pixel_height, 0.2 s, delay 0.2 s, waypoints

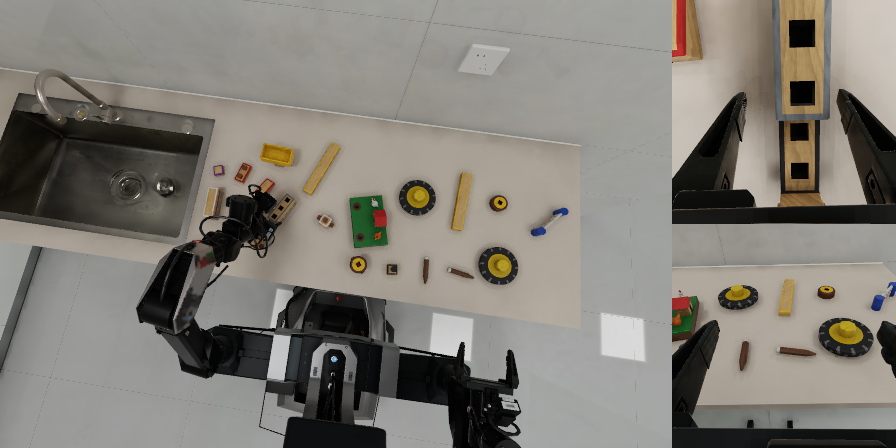R 344 737 -165, 16 2 99, 99 2 -16, 104. L -206 893 185, 30 85 43, 80 2 -60, 56. Camera 950, -1 98 19, 100 1 0

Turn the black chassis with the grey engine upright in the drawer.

L275220023499499501499
